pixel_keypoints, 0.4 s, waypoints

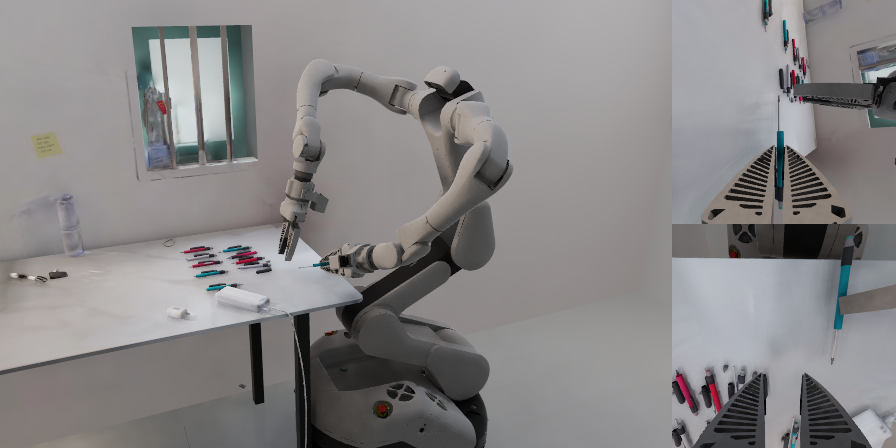R -158 91 1911, -24 94 23, 42 32 -85, 48. L -35 124 1888, -60 13 79, -12 -99 7, 9. Camera 810, 0 -94 -34

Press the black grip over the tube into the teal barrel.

R434500508423548510432560506 L513555500488555500489565500
